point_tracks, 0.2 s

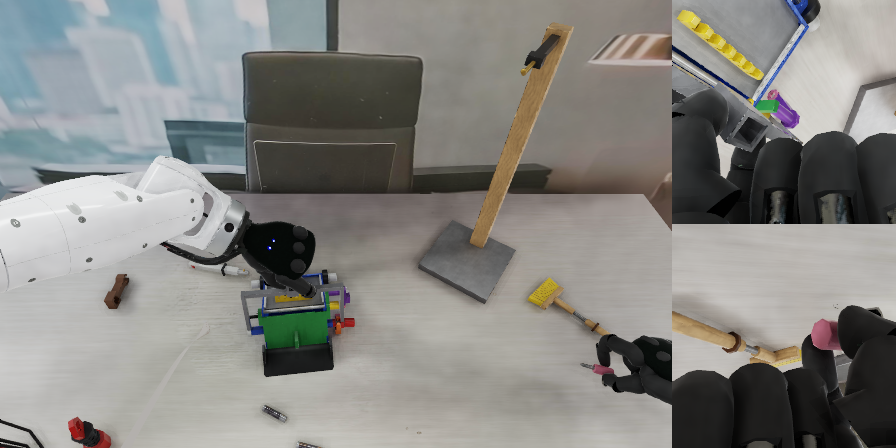R 434 235 666, -62 40 67, -28 69 -67, 11, tips -11 -137 188, -4 -153 186, -19 -117 104, -8 -115 99, 5 -116 88. L -71 104 677, -1 70 72, 99 -8 9, 16, tips -12 142 197, -10 162 189, -13 122 113, 1 121 103, 13 122 90. Camera 695, 0 -69 -73
0: (692.1, 354.8, 0.586)
1: (601.4, 359.5, 0.677)
2: (604.5, 377.5, 0.656)
3: (-0.011, -0.137, 0.188)
4: (-0.004, -0.153, 0.186)
5: (-0.019, -0.117, 0.104)
6: (-0.008, -0.115, 0.099)
7: (0.005, -0.116, 0.088)
10: (287.2, 238.2, 0.591)
11: (304.0, 285.9, 0.679)
12: (282.0, 288.0, 0.675)
13: (-0.012, 0.142, 0.197)
14: (-0.010, 0.162, 0.189)
15: (-0.013, 0.122, 0.113)
16: (0.001, 0.121, 0.103)
17: (0.013, 0.122, 0.090)

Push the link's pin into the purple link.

0: (695.4, 353.8, 0.581)
1: (604.5, 362.7, 0.668)
2: (606.7, 374.2, 0.654)
6: (-0.009, -0.115, 0.098)
10: (287.1, 238.0, 0.591)
11: (299.0, 286.2, 0.678)
12: (286.9, 287.4, 0.676)
13: (-0.013, 0.143, 0.197)
14: (-0.011, 0.163, 0.190)
